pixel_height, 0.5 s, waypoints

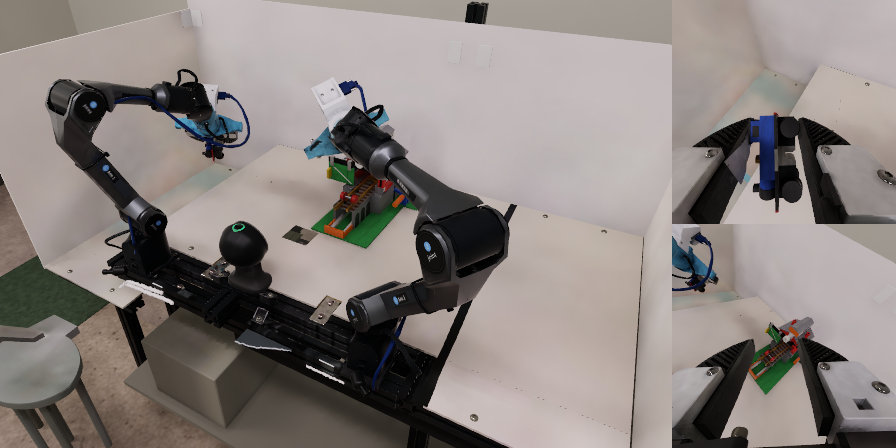R 14 396 890, -7 40 91, 89 -39 23, 57. L -327 537 1184, -7 68 73, 100 7 3, 54. Camera 840, 0 57 82, 100 0 0

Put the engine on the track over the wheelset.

R307102527494476504499 L219105394532541518459
